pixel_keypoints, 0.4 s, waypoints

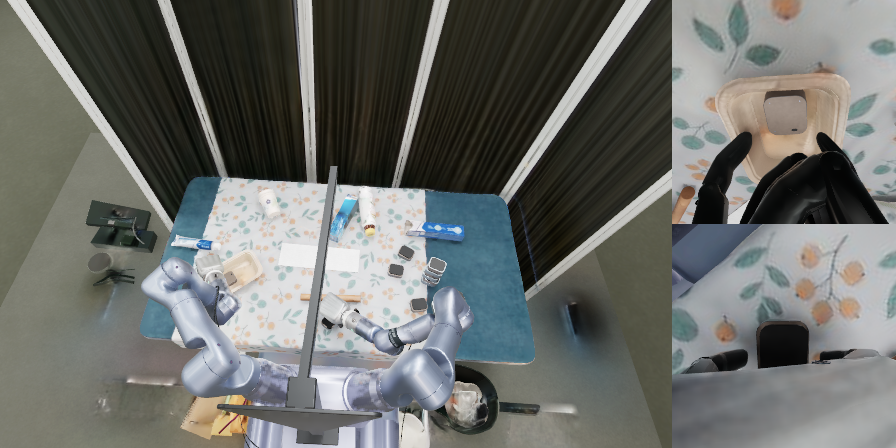R -18 327 1320, -14 65 75, -78 -54 31, 63, tips -15 83 131, -25 135 142, -30 80 93, -38 85 71, -52 85 59. L -414 183 1347, 29 35 89, -49 -74 45, 54, tips 24 86 125, 42 131 138, 34 78 80, 43 82 63, 56 84 49. Camera 1329, 1 -52 -86

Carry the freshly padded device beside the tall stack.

R500617508505654507485629509t500501500i500499500r500500500 L365565507381564508389593504t500500500i500500500
